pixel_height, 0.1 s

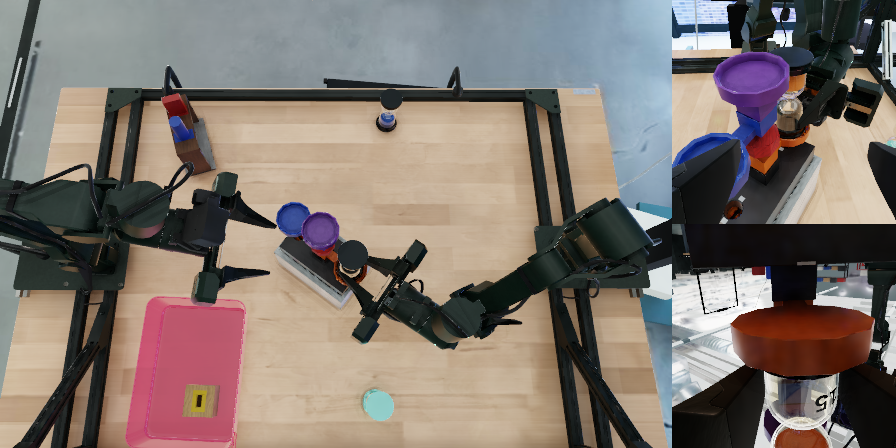R 22 766 174, -82 -3 57, -57 0 -82, 35. L -109 676 181, 91 41 -9, -10 0 -100, 67. Camera 932, -1 95 31, 100 1 0

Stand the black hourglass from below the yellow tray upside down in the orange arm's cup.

R352267165500500499513 L265249255500500500500
